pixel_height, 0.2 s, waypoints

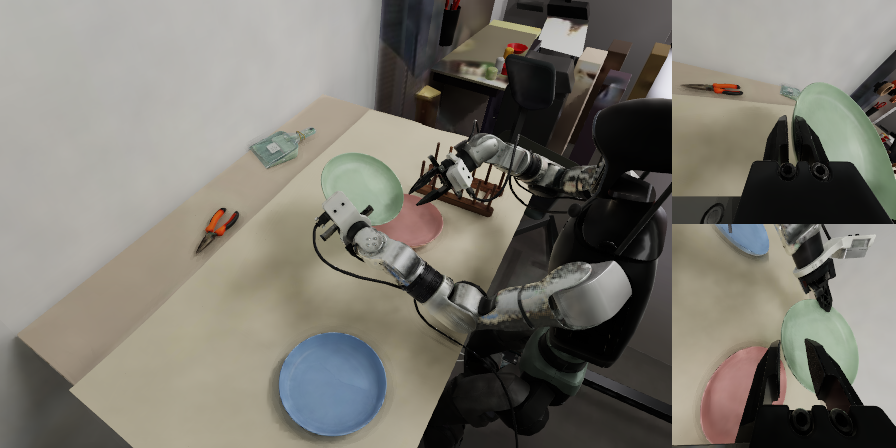R 168 580 686, -82 50 -29, -58 -72 39, 25. L -12 588 669, -50 14 86, 74 -44 51, 5. Camera 753, 0 69 72, 100 0 0

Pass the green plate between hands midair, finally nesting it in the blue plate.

R416196173500500500501 L332201170501501501495
